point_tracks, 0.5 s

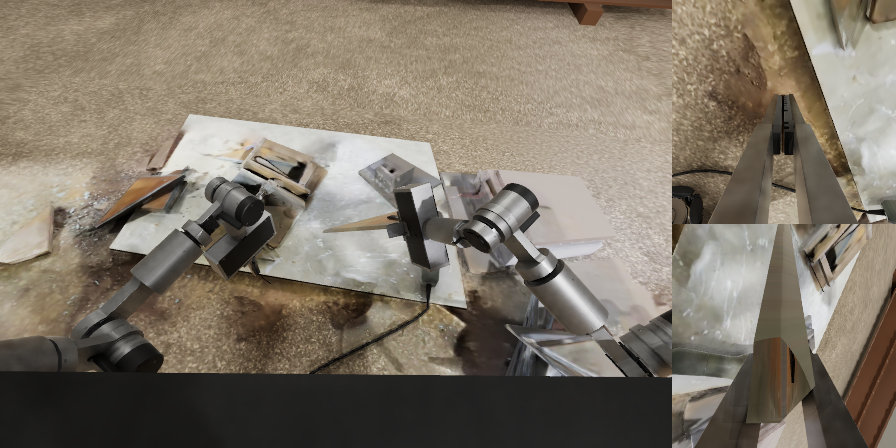R 133 -7 753, -24 -8 97, -27 -95 -15, 9. L -208 122 830, 1 59 81, 60 -65 47, 2. Base. Camera 874, -1 -59 -81
0: (416.9, 225.3, 0.637)
1: (393.9, 226.7, 0.755)
2: (390.9, 215.0, 0.751)
10: (244.4, 246.3, 0.733)
11: (258.8, 268.0, 0.835)
12: (252.6, 274.2, 0.825)
base: (0.000, 0.000, 0.000)

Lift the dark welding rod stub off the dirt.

0: (416.8, 225.3, 0.637)
1: (393.4, 224.9, 0.755)
2: (391.3, 216.8, 0.752)
10: (244.4, 246.3, 0.733)
11: (258.4, 268.3, 0.835)
12: (252.9, 273.8, 0.825)
base: (0.021, 0.014, 0.025)
